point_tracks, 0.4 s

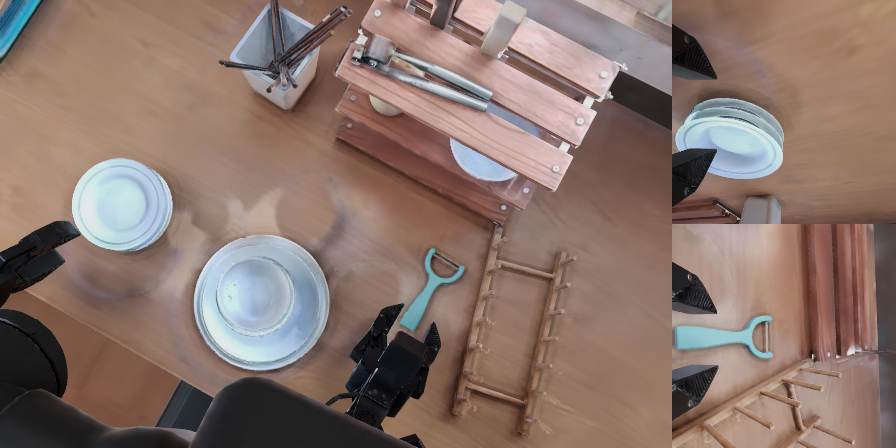R 112 142 1213, 38 -49 79, 85 52 -8, 47. L -391 28 1201, 51 -36 78, 52 -58 -62, 63. Camera 1275, 0 -16 -99
0: (385.9, 373.9, 1.119)
1: (393.4, 309.8, 1.216)
2: (432.9, 334.4, 1.211)
10: (-5.5, 278.0, 1.108)
11: (73.5, 226.9, 1.176)
12: (54.9, 259.7, 1.227)

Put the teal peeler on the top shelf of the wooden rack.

0: (398.0, 351.6, 1.155)
1: (404.0, 291.1, 1.252)
2: (442.2, 314.3, 1.247)
10: (-5.6, 277.9, 1.108)
11: (73.6, 226.7, 1.175)
12: (54.8, 259.8, 1.227)
